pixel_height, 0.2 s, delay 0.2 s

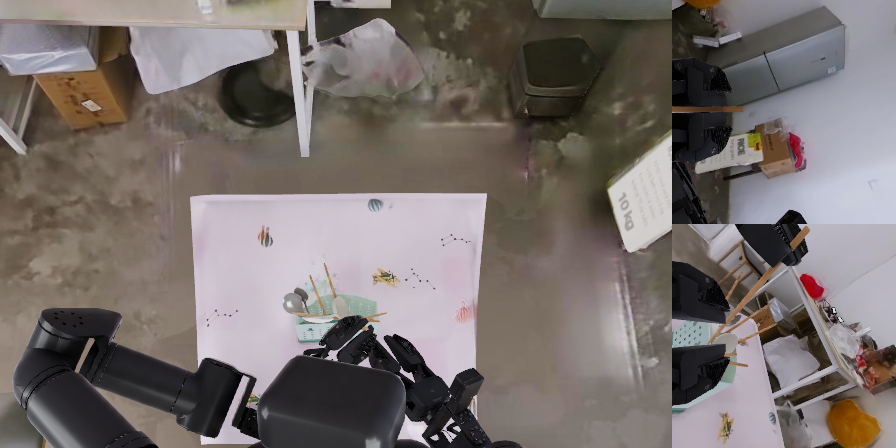R 80 1112 285, -53 21 82, 78 49 38, 23. L 38 1005 285, 75 -2 66, 63 30 -72, 5. Camera 1359, -1 90 44, 100 1 0

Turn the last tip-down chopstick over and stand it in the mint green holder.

R387337263489510527501 L352325357481491471495
